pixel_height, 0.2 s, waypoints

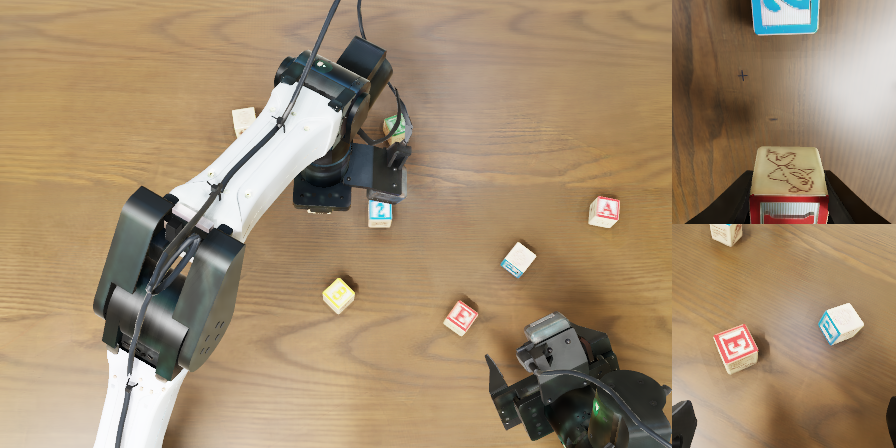R 222 813 143, -25 59 77, 89 -17 42, 89. L -13 843 337, -2 100 -3, -3 -3 -100, 30. Camera 914, 0 94 34, 100 0 0

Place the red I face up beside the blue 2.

R529346101 L336193077503497499490
